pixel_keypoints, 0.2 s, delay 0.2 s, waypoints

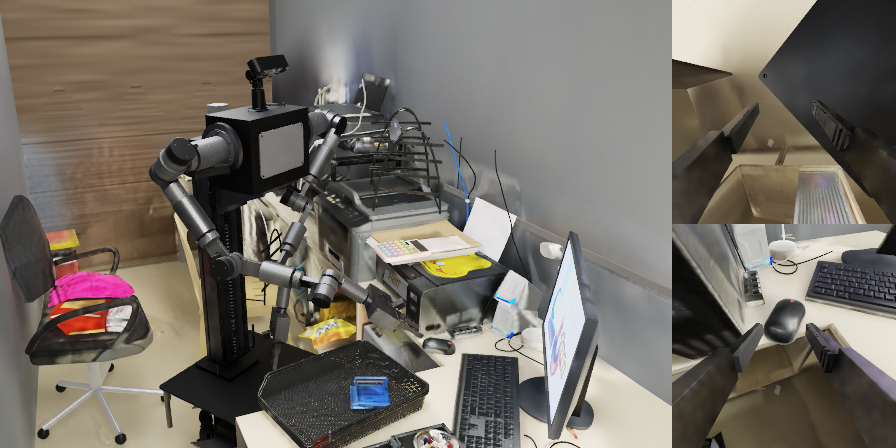R 235 307 1786, 81 52 26, 8 35 -93, 44. L -208 466 2073, -14 99 7, -21 -10 97, 56. Camera 964, 0 -94 -34

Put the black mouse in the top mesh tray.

R552637502581654510588679494 L443654500437702498440711503
